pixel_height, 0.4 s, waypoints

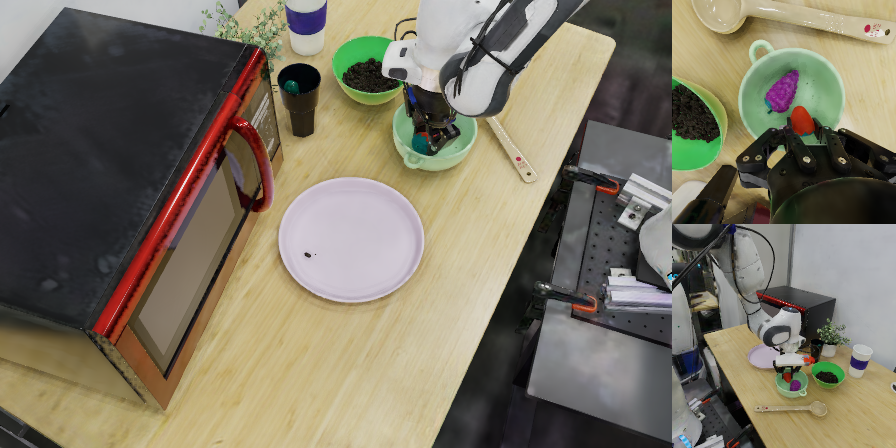R 163 928 763, 1 100 -1, 49 -1 -87, 39. Camera 972, 0 84 54, 100 0 0

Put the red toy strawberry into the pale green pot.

R423145028501498501461
